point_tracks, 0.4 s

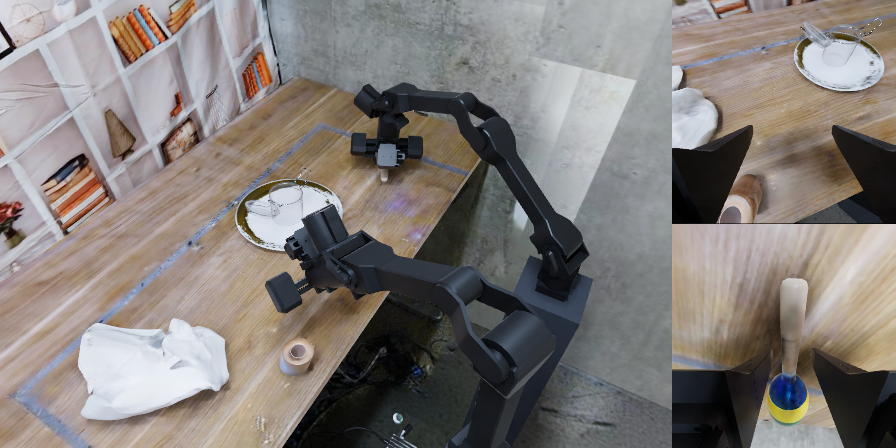R 133 -173 1386, 1 47 88, -100 -6 4, 41. L -64 96 947, -46 14 88, 78 -42 47, 86. Camera 848, 0 -73 -69
0: (388.2, 133.4, 1.281)
1: (395.6, 161.6, 1.385)
2: (373.4, 160.3, 1.388)
10: (330.6, 271.7, 0.842)
11: (324.2, 262.6, 0.972)
12: (278.6, 289.0, 0.923)

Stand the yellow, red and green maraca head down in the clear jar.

0: (388.4, 133.5, 1.281)
1: (395.7, 161.7, 1.385)
2: (373.5, 160.4, 1.388)
10: (330.0, 309.9, 0.781)
11: (323.0, 306.7, 0.910)
12: (279.9, 343.8, 0.853)
